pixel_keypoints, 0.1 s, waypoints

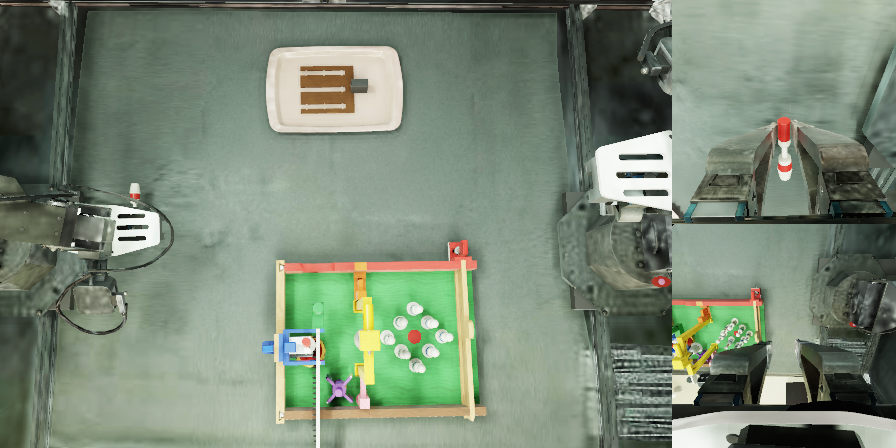R 283 -17 538, -3 19 98, 100 -1 3, 21. L -309 5 823, -1 3 100, -100 2 -1, 10. Camera 858, 2 -18 -98

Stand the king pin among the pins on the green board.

R862422500760473499805473500 L272497478299504481311501481
